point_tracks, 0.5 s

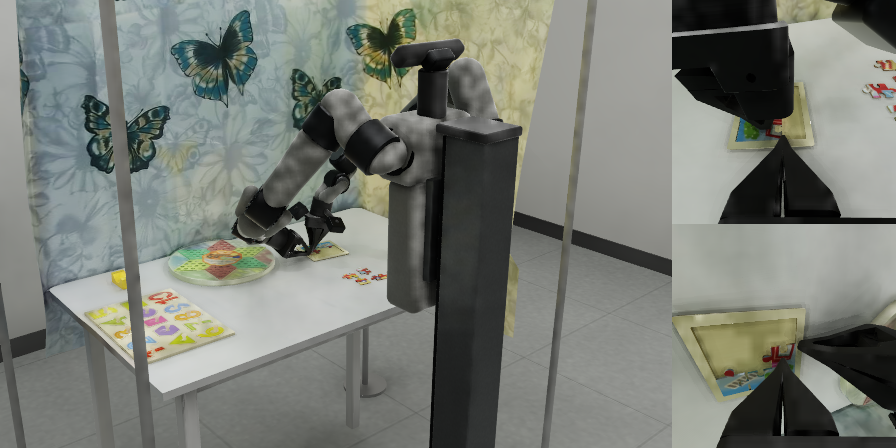R -65 62 2170, -23 95 21, -84 -8 -53, 0. L -78 75 2136, 72 38 58, 47 35 -81, 0. Camera 818, 0 -94 -34
0: (322.1, 204.5, 2.145)
1: (315.5, 246.9, 2.175)
2: (309.1, 246.4, 2.164)
10: (272.5, 235.3, 2.067)
11: (308.6, 253.2, 2.128)
12: (305.3, 250.4, 2.145)

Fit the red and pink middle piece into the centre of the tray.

0: (324.2, 200.9, 2.141)
1: (325.5, 243.7, 2.184)
2: (306.5, 243.0, 2.153)
10: (272.8, 243.3, 2.062)
11: (308.8, 262.3, 2.121)
12: (305.5, 259.7, 2.138)
